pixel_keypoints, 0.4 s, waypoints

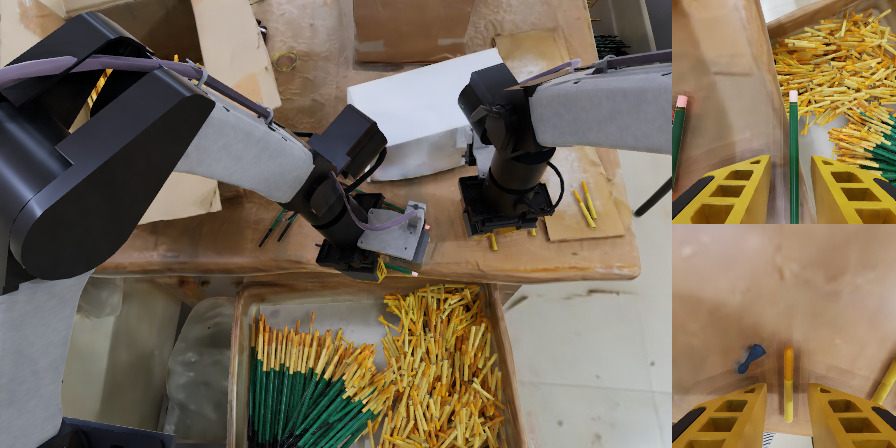R 212 5 681, 8 47 88, 99 -12 -2, 24. L 62 48 674, 53 50 68, -33 86 -38, 24. Camera 651, -7 -41 -91

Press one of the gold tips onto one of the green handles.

R674451519641526512669520512 L493500516533587518541549517
